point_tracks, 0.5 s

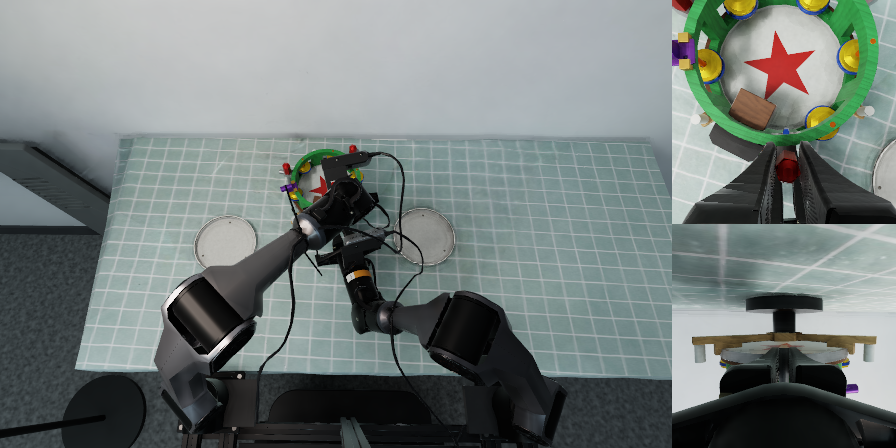R 7 6 849, -28 -76 58, -96 27 -12, 8. L 3 -35 785, -9 1 100, 97 -21 9, 16. Camera 851, 0 -39 -92
0: (355.4, 270.8, 0.780)
1: (344.9, 225.0, 0.851)
2: (333.0, 228.4, 0.848)
10: (343.7, 203.4, 0.666)
11: (345.8, 205.4, 0.787)
12: (329.1, 208.9, 0.783)

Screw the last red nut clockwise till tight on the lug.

0: (355.7, 270.4, 0.777)
1: (343.3, 225.1, 0.848)
2: (334.8, 227.4, 0.845)
10: (339.5, 204.1, 0.665)
11: (344.6, 206.6, 0.785)
12: (330.4, 207.1, 0.785)
